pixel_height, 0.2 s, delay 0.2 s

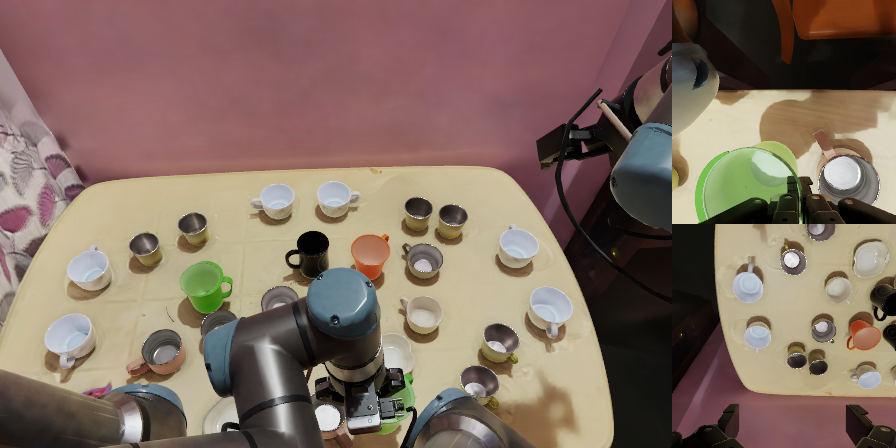R 315 443 473, -4 88 48, -100 0 -7, 88. L 42 756 270, 11 99 1, -99 11 -9, 5. Camera 880, 0 77 64, 100 0 0

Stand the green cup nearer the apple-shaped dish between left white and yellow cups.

L354359186500500500496
